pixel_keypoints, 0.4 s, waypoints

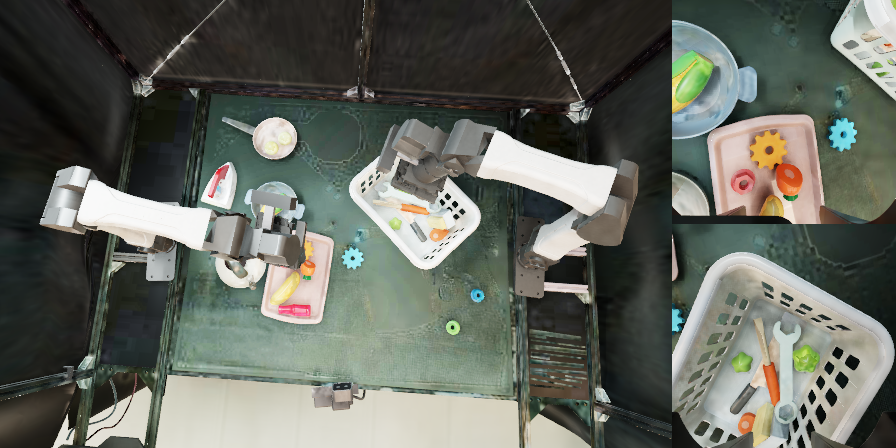R 201 -82 910, -20 12 97, 36 -92 19, 50. L -104 74 924, 38 -4 92, 91 20 -37, 64. Camera 1030, 0 -21 -98

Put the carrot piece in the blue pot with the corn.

R612425501583468501593422502 L437580514477571518448568512
